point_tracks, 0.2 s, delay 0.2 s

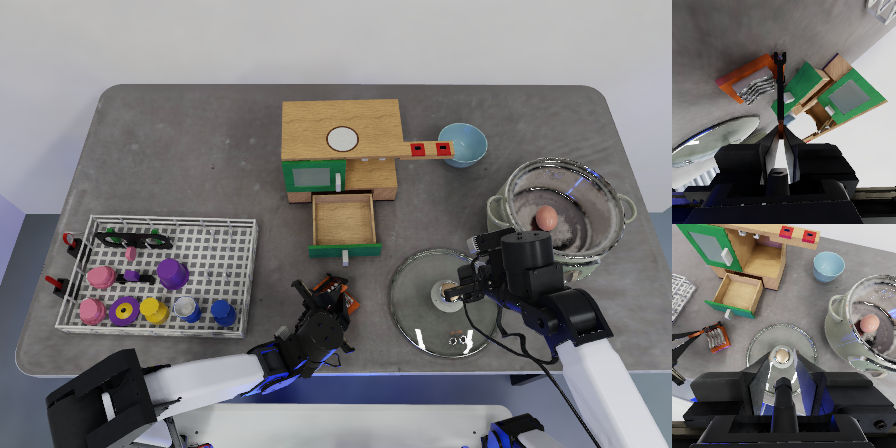R 235 80 762, -16 -11 98, 96 -24 13, 31. L 6 130 855, 36 -48 80, -56 -80 -23, 6. Camera 915, 1 -46 -89
0: (511.2, 288.2, 0.645)
1: (459.1, 274.1, 0.759)
2: (486.5, 266.6, 0.766)
10: (314.7, 333.7, 0.759)
11: (335.6, 286.2, 0.852)
12: (343.1, 296.4, 0.858)

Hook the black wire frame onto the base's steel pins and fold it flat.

0: (511.1, 288.2, 0.645)
1: (458.7, 274.2, 0.759)
2: (486.7, 266.6, 0.766)
10: (329.8, 355.0, 0.778)
11: (344.5, 299.5, 0.861)
12: (348.5, 306.3, 0.871)
